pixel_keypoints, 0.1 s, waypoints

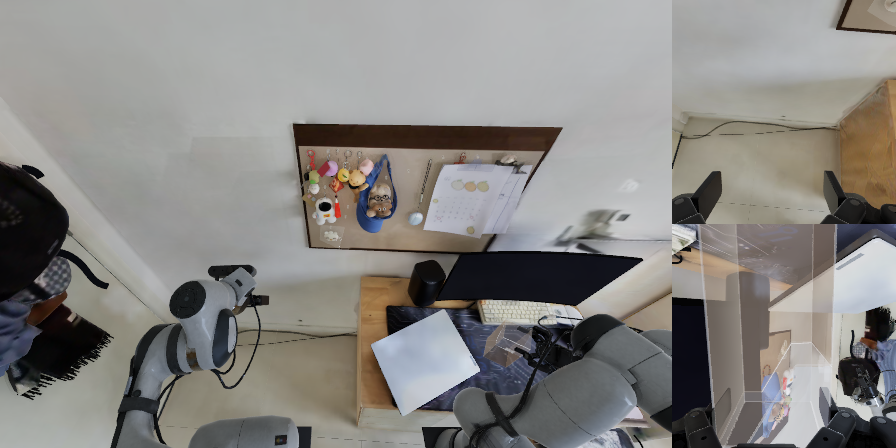R 650 409 948, -86 -33 39, -51 64 -58, 81. L -275 245 836, 2 29 96, 100 -4 -1, 89. Camera 1153, -2 -70 -71

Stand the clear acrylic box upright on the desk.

R718699510680662494679684517
